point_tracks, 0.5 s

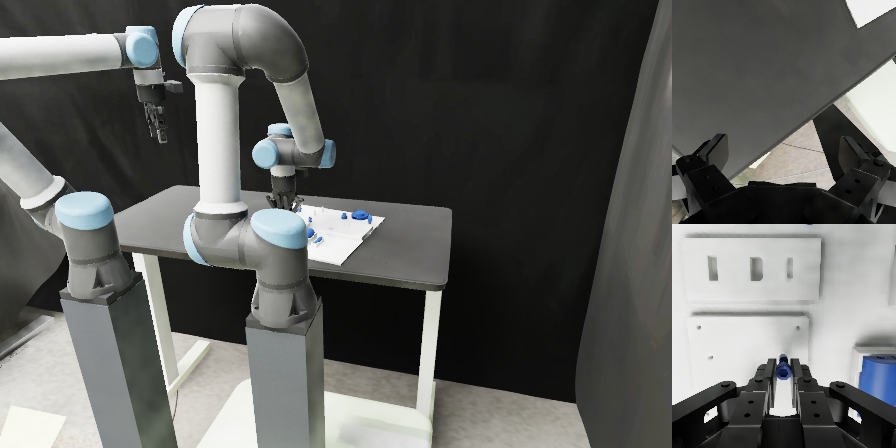R -162 -15 1413, 1 92 39, 91 16 -39, 11. L -529 -258 1304, 0 91 41, 56 34 -75, 85. Camera 585, -1 -92 -38
0: (284.0, 184.1, 1.366)
1: (281.8, 218.8, 1.419)
2: (290.2, 220.2, 1.407)
10: (152.2, 96.1, 1.255)
11: (163.6, 141.0, 1.265)
12: (154.6, 134.3, 1.344)

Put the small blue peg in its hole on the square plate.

0: (283.6, 185.5, 1.367)
1: (282.9, 220.4, 1.417)
2: (288.2, 221.4, 1.409)
